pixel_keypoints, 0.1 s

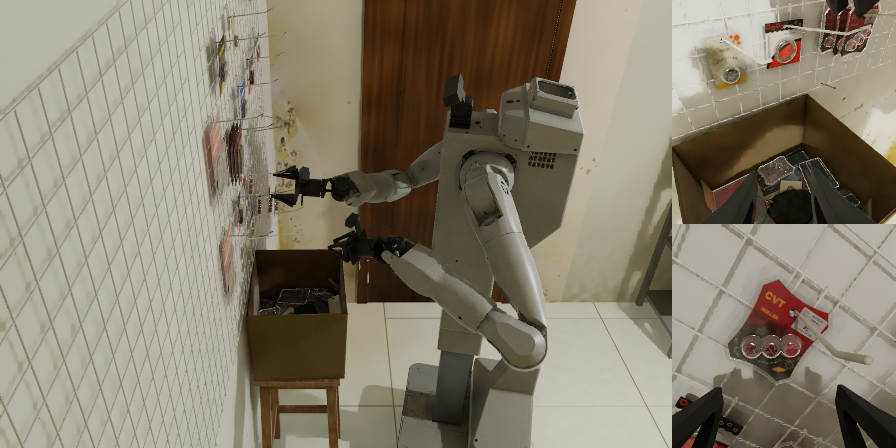R -191 -122 1949, -100 -6 -6, 3 -93 37, 72. L -6 64 1868, -84 -4 55, 50 -48 72, 32. Base. Camera 2355, 0 -83 -56

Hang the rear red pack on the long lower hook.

R476446499437464498439421500 L532535500501526498495537502 B500500500
